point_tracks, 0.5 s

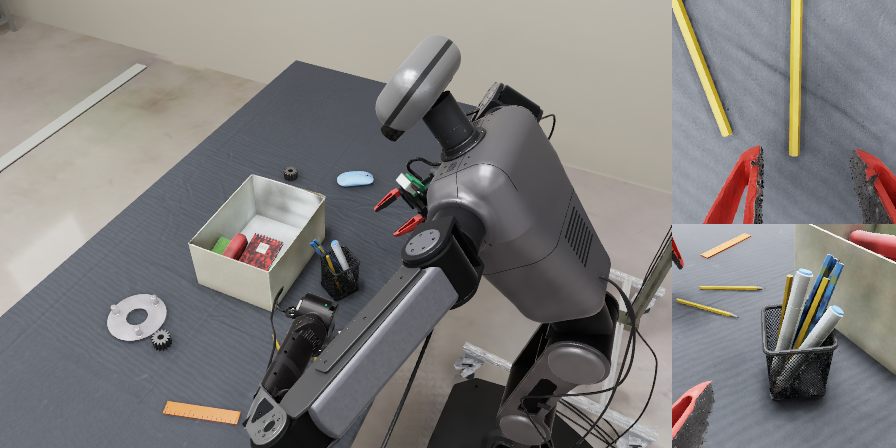R 129 -11 1391, -83 56 -5, -46 -62 64, 89. L -38 278 1220, -2 50 87, 100 -6 6, 36. Camera 1127, 0 -72 -69
0: (430.9, 191.7, 1.397)
1: (401.8, 233.9, 1.356)
2: (378.3, 206.0, 1.426)
10: (317.6, 337.5, 1.116)
11: (331.3, 355.5, 1.221)
12: (304.8, 357.5, 1.218)

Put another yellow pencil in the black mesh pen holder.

0: (431.2, 191.7, 1.398)
1: (402.2, 234.0, 1.358)
2: (378.6, 205.8, 1.428)
10: (315.8, 338.9, 1.116)
11: (329.5, 357.9, 1.221)
12: (302.8, 359.9, 1.217)
